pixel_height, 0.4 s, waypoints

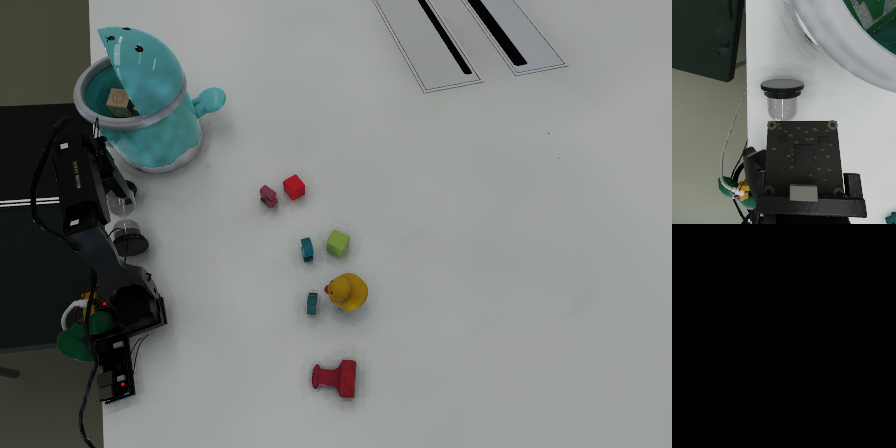R -268 454 266, 4 99 -10, 93 0 38, 40. Camera 523, 5 88 47, 100 -6 0

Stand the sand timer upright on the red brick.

R113207062492499496501
